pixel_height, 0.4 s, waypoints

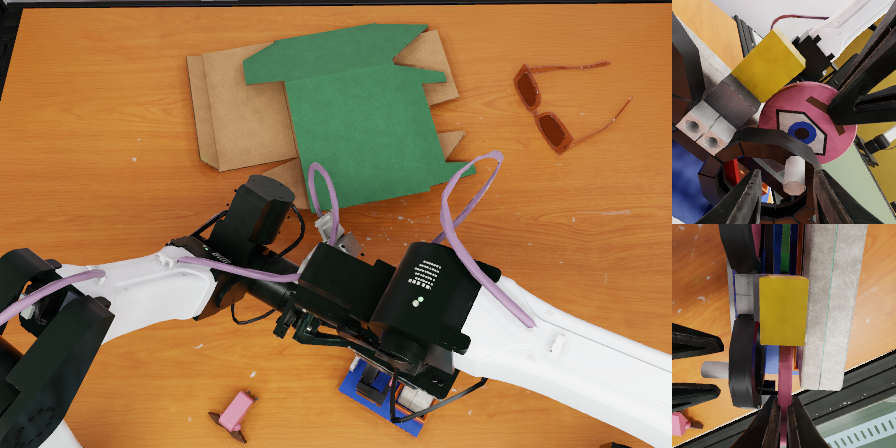R 63 694 147, 4 100 8, 86 0 -51, 6. L 18 733 180, 86 12 -49, -25 -74 -63, 28. Camera 850, -2 92 40, 100 2 0

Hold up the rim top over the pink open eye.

R407354157500500500494 L365332122503500498500
